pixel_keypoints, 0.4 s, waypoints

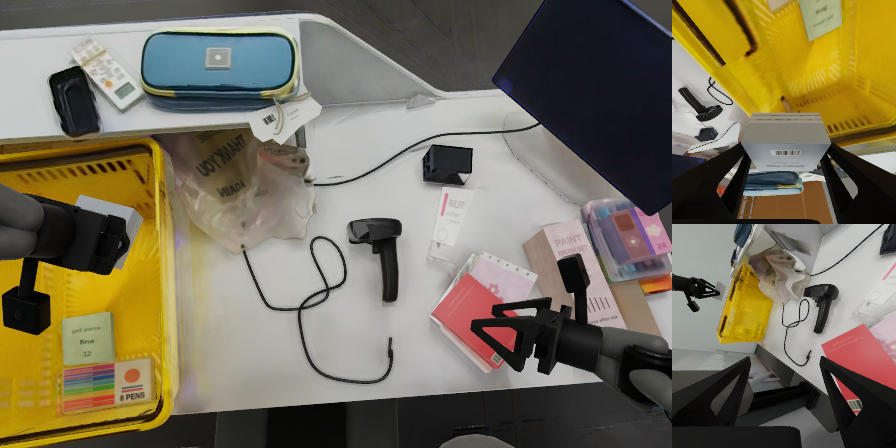R 210 129 677, -82 -18 54, 56 -8 82, 86. L -304 17 629, 5 10 99, -97 -25 7, 74. Camera 896, 1 -34 -94

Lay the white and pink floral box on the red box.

R713604479607639450620563458 L304529499340523499371561493
